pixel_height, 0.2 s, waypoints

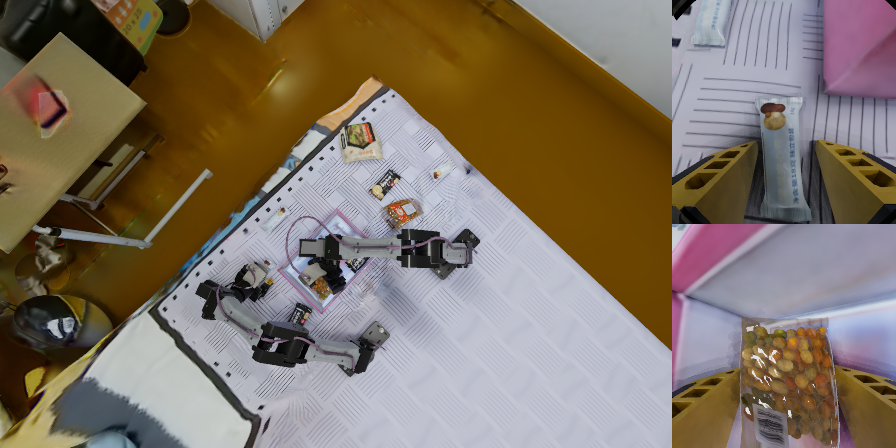R -41 1046 -74, -14 75 -65, -63 43 64, 84. L -265 1071 -53, 37 82 44, 79 -2 -62, 60. Camera 1085, 0 99 12, 100 0 0

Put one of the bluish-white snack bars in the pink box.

R325282036500500501490 L262275014500500500501
